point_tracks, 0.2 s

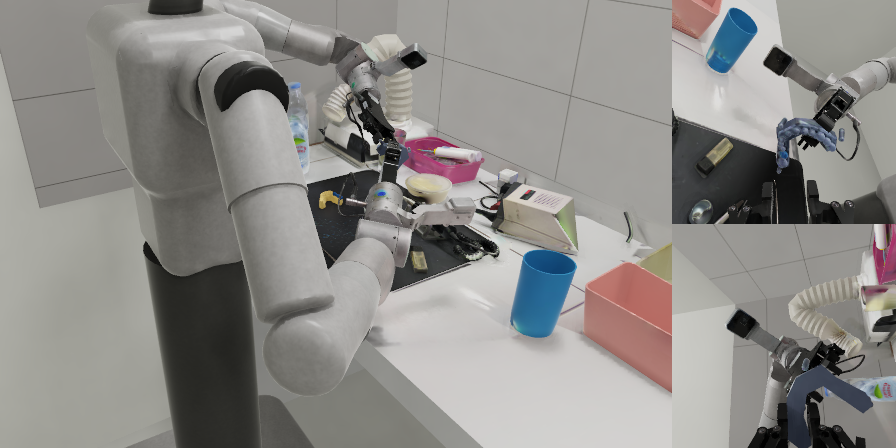R 100 -131 1123, 14 -63 77, -15 75 64, 16. L 91 -162 1210, 18 74 -64, -67 -39 -64, 29. Camera 638, 0 -88 -48
0: (386.3, 190.6, 1.031)
1: (393.5, 143.6, 1.111)
2: (389.2, 160.1, 1.135)
10: (369.6, 102.9, 1.287)
11: (374.9, 134.8, 1.194)
12: (390.5, 146.7, 1.225)

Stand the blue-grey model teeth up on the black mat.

0: (382.9, 187.5, 1.034)
1: (391.2, 143.6, 1.118)
2: (388.5, 152.5, 1.131)
10: (369.6, 102.9, 1.287)
11: (375.0, 134.9, 1.194)
12: (390.4, 146.7, 1.225)
